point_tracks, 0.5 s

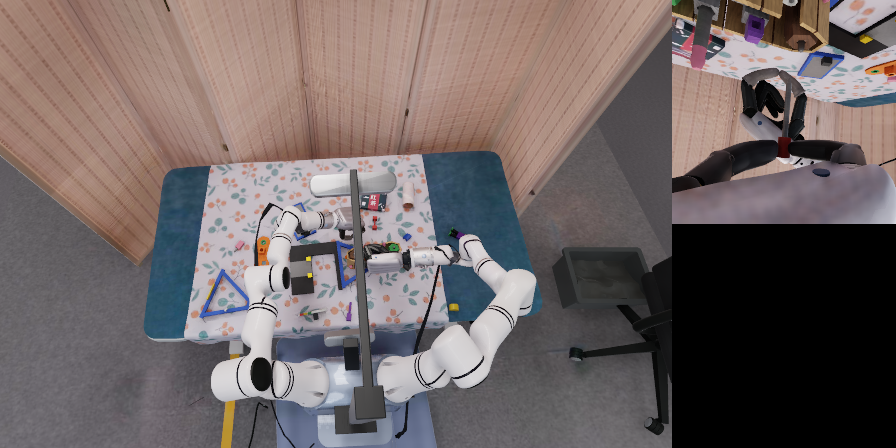R 93 75 1250, -46 -42 79, -82 55 -18, 8, tips -6 101 112, -21 109 144, -26 82 95, -39 82 75, -56 86 66. L 54 49 1382, 16 82 55, 89 -37 28, 0, tips 11 98 104, 37 110 135, 39 81 90, 54 82 79, 65 87 60. Camera 1359, -2 -46 -89
0: (386.4, 266.6, 1.156)
1: (369.0, 245.1, 1.253)
2: (361.8, 250.1, 1.248)
3: (-0.006, 0.101, 0.112)
4: (-0.021, 0.109, 0.144)
5: (-0.026, 0.082, 0.095)
6: (-0.039, 0.082, 0.075)
7: (-0.056, 0.086, 0.066)
10: (346.4, 209.3, 1.316)
11: (354.0, 237.0, 1.385)
12: (349.0, 239.2, 1.379)
13: (0.011, 0.098, 0.104)
14: (0.037, 0.110, 0.135)
15: (0.039, 0.081, 0.090)
16: (0.054, 0.082, 0.079)
17: (0.065, 0.087, 0.060)

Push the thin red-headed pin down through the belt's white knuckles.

0: (385.2, 271.5, 1.190)
1: (367.8, 250.5, 1.286)
2: (362.8, 254.0, 1.283)
10: (346.4, 209.3, 1.316)
11: (354.0, 237.0, 1.385)
12: (349.0, 239.1, 1.379)
13: (0.011, 0.097, 0.105)
14: (0.037, 0.111, 0.135)
